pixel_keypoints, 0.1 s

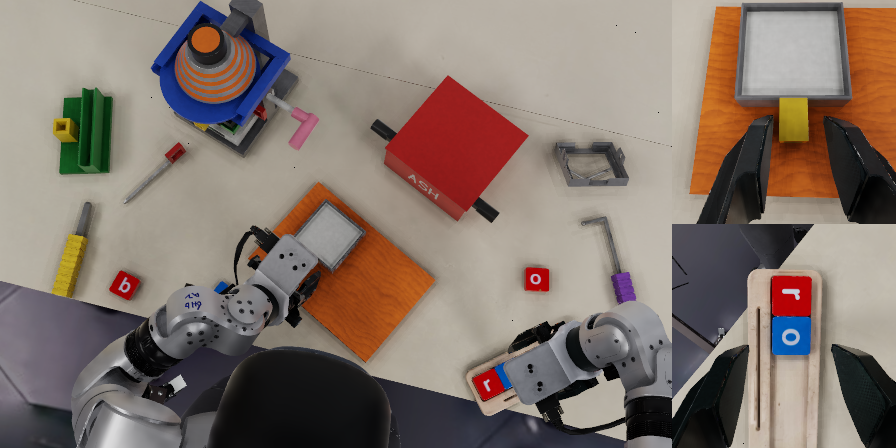R 229 177 841, -38 40 83, -44 -87 22, 52. L -40 56 897, 46 -36 82, 76 64 -15, 31. Camera 911, 0 -23 -97

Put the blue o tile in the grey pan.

R758681500706762499674676501 L418628500485586500453544500
